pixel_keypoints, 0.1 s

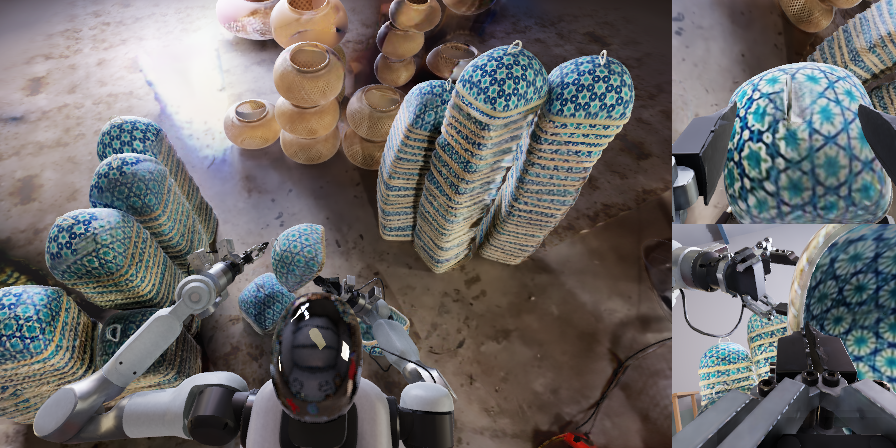R -85 172 1219, -78 -49 -39, 4 -66 75, 2. L -245 76 1172, 35 -33 88, 79 -39 -47, 71. Camera 1604, 0 -55 -83

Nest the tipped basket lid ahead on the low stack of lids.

R503600500474579503475576497 L403559502431531510419540495
